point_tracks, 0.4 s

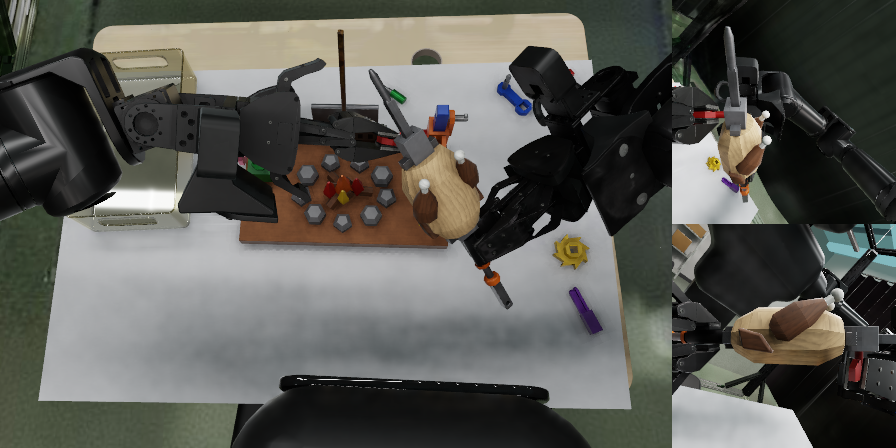R 152 21 612, -74 67 -8, -38 -31 87, 12. L 47 -81 568, 98 7 16, -12 95 30, 6. Camera 821, -6 -29 -96
0: (562.9, 167.9, 0.622)
1: (491.1, 249.4, 0.598)
2: (472.6, 238.8, 0.626)
10: (259.7, 127.6, 0.549)
11: (382.5, 152.9, 0.571)
12: (386.3, 126.6, 0.564)

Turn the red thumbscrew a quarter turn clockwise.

0: (563.0, 167.9, 0.622)
1: (487.4, 247.3, 0.603)
2: (476.0, 240.7, 0.620)
10: (264.2, 176.4, 0.566)
11: (386.4, 157.1, 0.574)
12: (382.9, 137.7, 0.566)
